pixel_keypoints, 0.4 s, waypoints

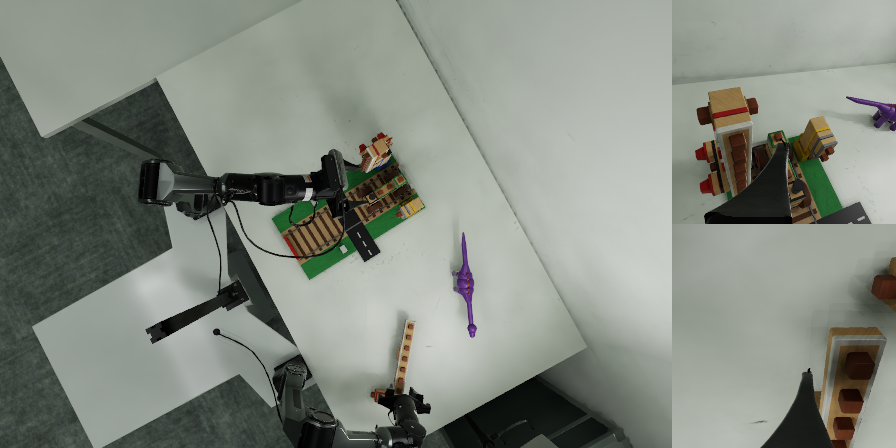R 189 486 1243, 4 -14 99, -98 -18 1, 54. L 52 -90 995, 85 -8 53, 19 97 -17, 79. Camera 1331, 0 -4 -100

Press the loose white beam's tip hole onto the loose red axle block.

R569784499578753499550745499 L484431500533439514512381505
